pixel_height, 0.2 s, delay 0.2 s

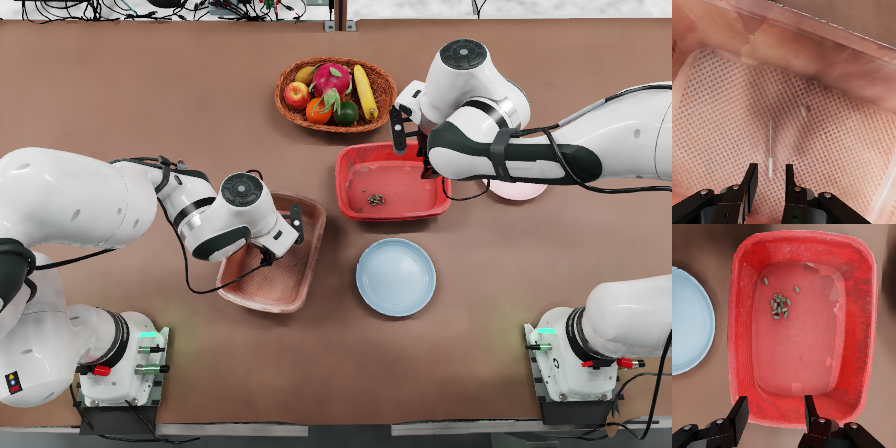R 200 855 465, 0 100 0, -11 0 99, 54. L -167 1005 306, 0 100 -1, 9 -1 -100, 27. Camera 1049, 0 94 35, 100 0 0

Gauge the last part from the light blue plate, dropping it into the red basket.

R424164194500500500499 L253225160502498500499
